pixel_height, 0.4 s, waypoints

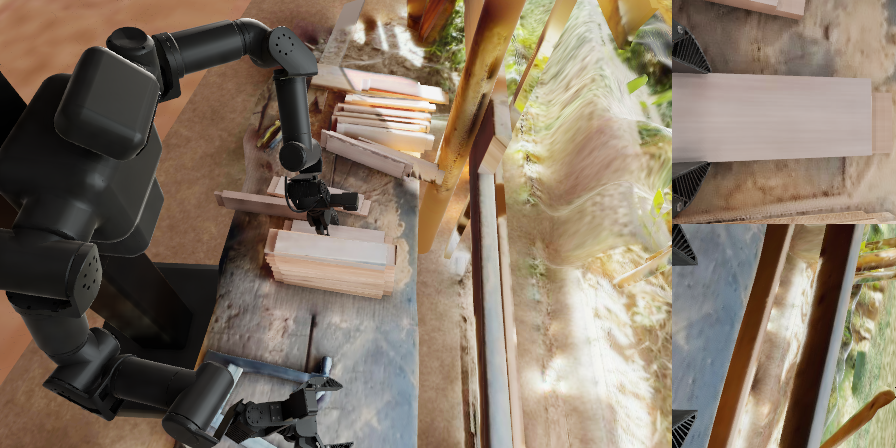R 35 996 131, 81 57 14, 19 -3 -98, 108. L -6 1133 660, 30 95 -4, -14 0 -99, 70. Camera 1156, 0 85 53, 100 0 0

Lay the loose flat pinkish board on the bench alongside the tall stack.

L334237017499500500511
